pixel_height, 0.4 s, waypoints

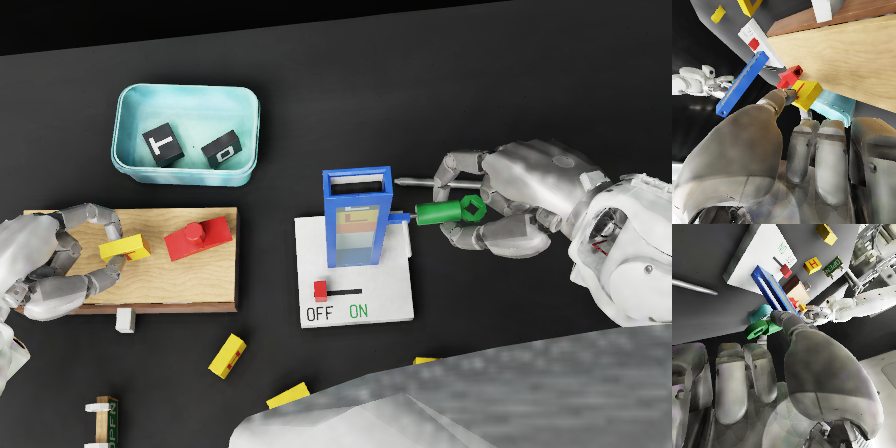R 110 722 245, -61 79 -5, 8 0 -100, 16, tips -42 -84 194, -42 -109 196, -24 -79 96, -4 -83 91, 16 -88 80. L -232 771 224, 68 70 23, -33 0 95, 13, tips -41 83 193, -41 104 194, -25 76 99, -5 79 94, 14 82 84. Camera 871, 0 95 31, 100 0 0

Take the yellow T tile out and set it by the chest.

R444214149500500500494t500501500i500501500l500500500 L122253083500501500496t500500500
